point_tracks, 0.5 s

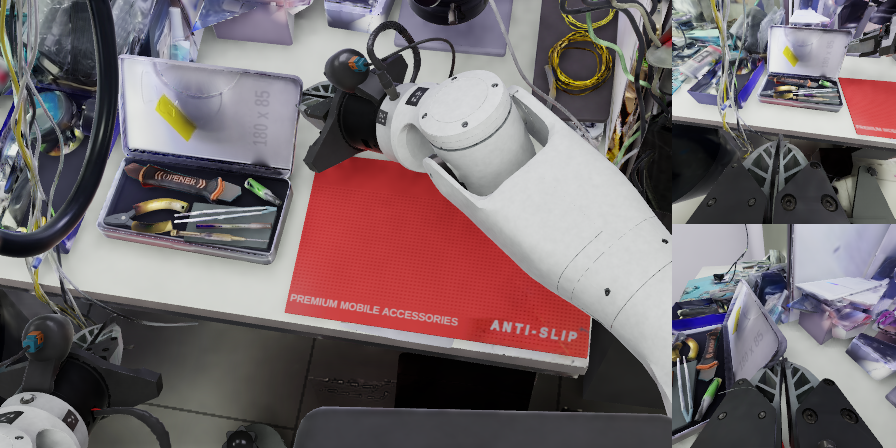R -42 -135 954, -65 -24 72, 60 -74 29, 0. L -214 95 852, 11 -41 91, 99 0 -12, 0. Camera 856, -10 -44 -89
0: (373.2, 114.0, 0.867)
1: (291.1, 103.5, 0.951)
2: (302.6, 90.4, 0.957)
10: (62.9, 397.7, 0.743)
11: (121.2, 324.4, 0.851)
12: (100.9, 324.2, 0.854)

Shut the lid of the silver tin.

0: (368.3, 119.7, 0.844)
1: (283.0, 111.1, 0.927)
2: (294.3, 97.2, 0.933)
10: (62.8, 397.9, 0.743)
11: (121.0, 324.6, 0.851)
12: (100.8, 324.4, 0.853)
